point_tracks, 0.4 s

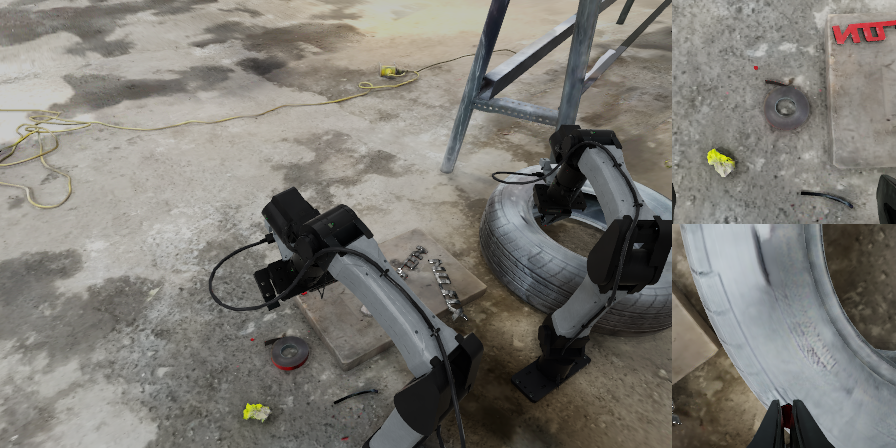R 498 -10 1080, 0 60 80, 100 5 -4, 7. L -77 113 827, -26 40 88, 86 -32 40, 98. Camera 916, 0 -78 -63
0: (566.1, 185.9, 0.984)
1: (540.0, 219.5, 1.081)
2: (551.6, 220.1, 1.080)
10: (307.7, 264.7, 0.722)
11: (322.1, 274.3, 0.851)
12: (263.9, 298.5, 0.803)

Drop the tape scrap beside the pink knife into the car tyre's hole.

0: (597.1, 169.6, 1.054)
1: (574.8, 199.5, 1.157)
2: (584.5, 201.7, 1.150)
10: (307.7, 264.7, 0.722)
11: (322.2, 274.3, 0.851)
12: (263.9, 298.5, 0.803)
